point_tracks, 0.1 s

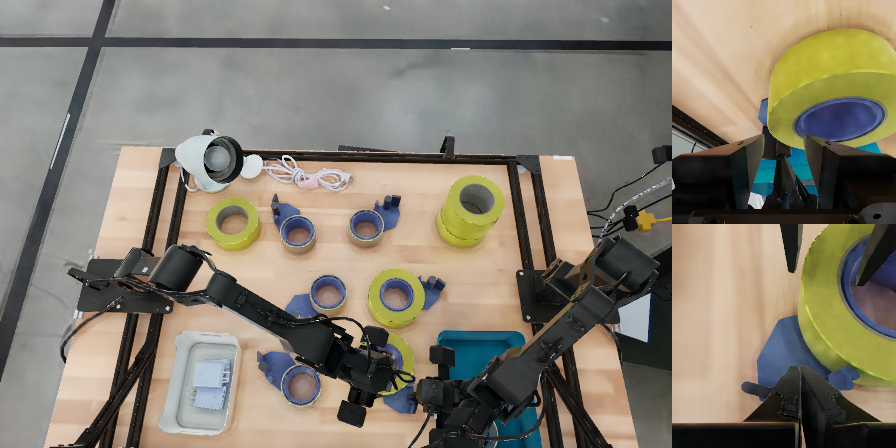R 161 349 916, -58 30 75, 9 -90 43, 0. L 90 325 922, 54 51 67, 32 -86 39, 36. Camera 1040, 0 -42 -91
0: (463.2, 396.6, 0.825)
1: (415.6, 402.5, 0.911)
2: (415.8, 392.0, 0.920)
10: (349.6, 366.6, 0.842)
11: (384.3, 370.6, 0.933)
12: (376.6, 398.0, 0.912)

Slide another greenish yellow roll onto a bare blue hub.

0: (462.6, 395.9, 0.828)
1: (416.3, 401.8, 0.916)
2: (416.4, 391.3, 0.924)
10: (349.1, 366.5, 0.844)
11: (383.7, 369.4, 0.937)
12: (375.2, 399.4, 0.913)
